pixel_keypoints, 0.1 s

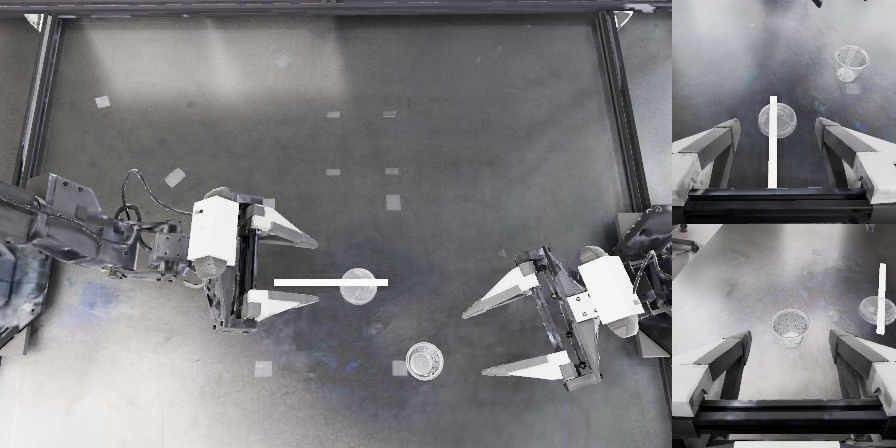R 164 131 680, -90 35 24, -28 -91 30, 60. L -32 54 705, 90 14 41, -1 95 -32, 59. Camera 774, -1 -31 -95

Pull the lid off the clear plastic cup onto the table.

done
